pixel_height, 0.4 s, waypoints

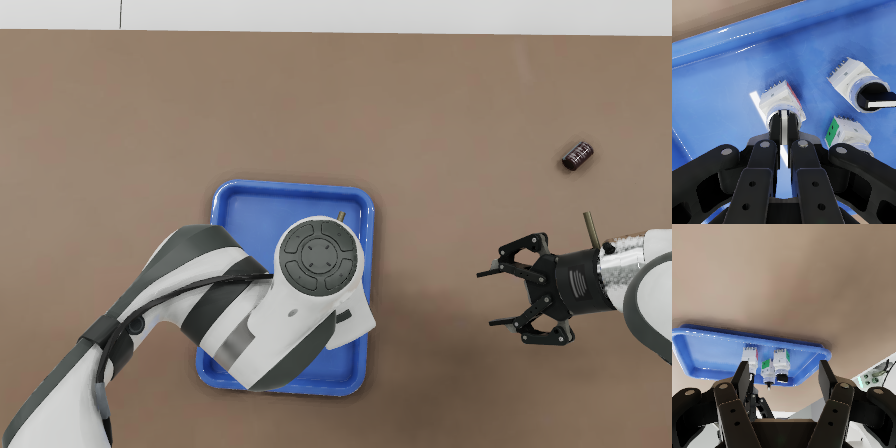R 223 737 14, -63 76 -13, 21 1 -98, 64. L -12 803 40, -1 100 -1, -33 -2 -94, 7. Camera 883, 1 99 16, 100 -1 0

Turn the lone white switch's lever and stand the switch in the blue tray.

R495294149500500500499 L327279074502499499493
